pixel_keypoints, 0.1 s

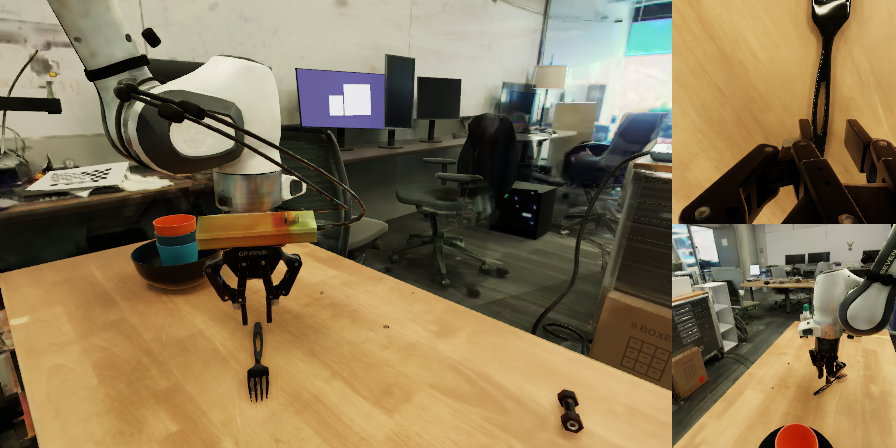R -117 134 570, -1 95 31, -98 6 -20, 27. Camera 351, 1 -95 -31

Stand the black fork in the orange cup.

R417536509435646506408650508
